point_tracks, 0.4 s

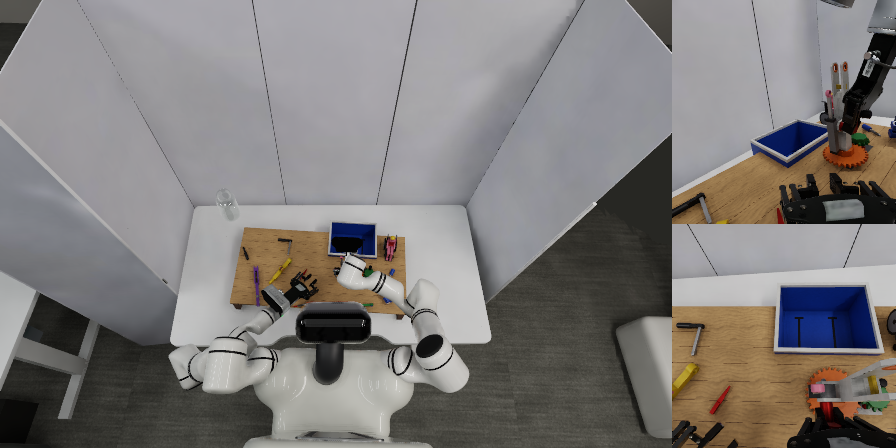R 37 172 1425, -3 15 99, 100 2 3, 13. L -91 202 1433, 64 -50 59, 72 65 -23, 22. Camera 1510, 2 -48 -87
0: (348.2, 271.0, 1.307)
1: (341.5, 271.9, 1.425)
2: (350.8, 272.1, 1.426)
10: (287.2, 300.3, 1.362)
11: (314.9, 284.1, 1.428)
12: (306.7, 276.1, 1.438)

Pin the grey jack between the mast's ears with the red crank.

0: (343.1, 269.2, 1.310)
1: (341.4, 270.1, 1.429)
2: (346.9, 271.3, 1.427)
10: (287.1, 300.3, 1.362)
11: (314.9, 284.0, 1.428)
12: (306.7, 276.1, 1.438)
